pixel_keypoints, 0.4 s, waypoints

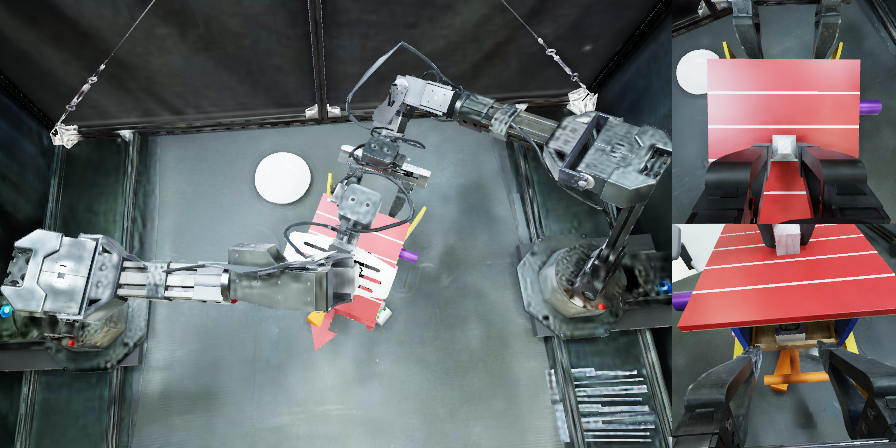R 56 -10 825, -28 93 24, -93 -32 18, 51. L 17 51 747, 18 -11 98, 93 34 -13, 20. Camera 981, -1 -32 -95

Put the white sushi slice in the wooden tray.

R582344492570458478536430513 L498574500518553502505546498
